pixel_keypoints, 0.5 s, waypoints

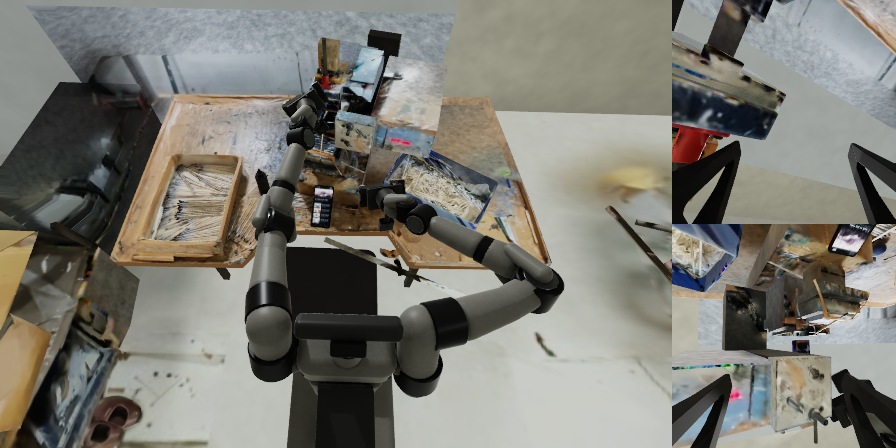R 125 -117 1077, -17 -46 87, -98 17 -10, 89. L -106 -422 1140, -16 -69 70, -85 46 26, 89. Camera 1192, -1 -52 -86

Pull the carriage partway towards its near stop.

R552467500 L474331499456320501485290499
